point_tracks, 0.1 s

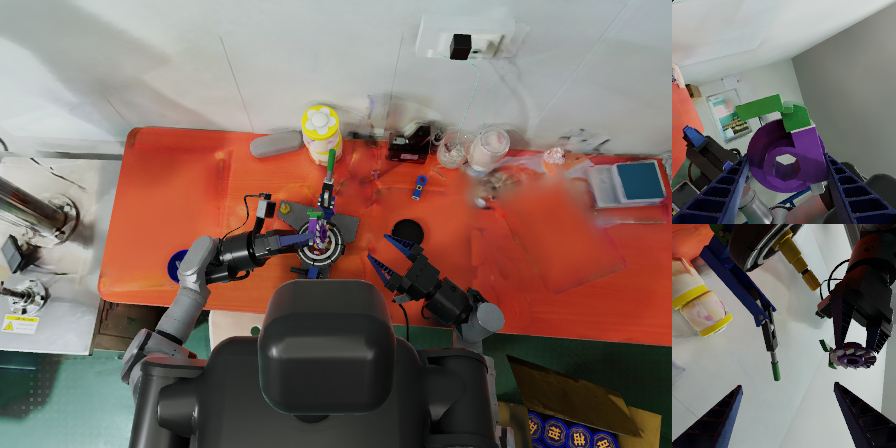R 101 55 1064, -79 -59 17, -54 54 -64, 80. L -38 24 992, 90 -26 -35, -37 -3 -93, 65. Camera 1244, 0 -31 -95
0: (421.2, 278.6, 1.044)
1: (388.9, 235.7, 1.096)
2: (368.6, 260.2, 1.032)
10: (272.1, 248.1, 1.034)
11: (310.3, 234.7, 0.952)
12: (326.3, 235.0, 1.031)

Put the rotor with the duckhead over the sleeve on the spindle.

0: (400.0, 267.1, 1.045)
1: (360.9, 226.8, 1.062)
2: (347.8, 260.3, 1.003)
10: (272.1, 248.1, 1.034)
11: (314.4, 234.8, 0.971)
12: (322.7, 234.9, 1.012)
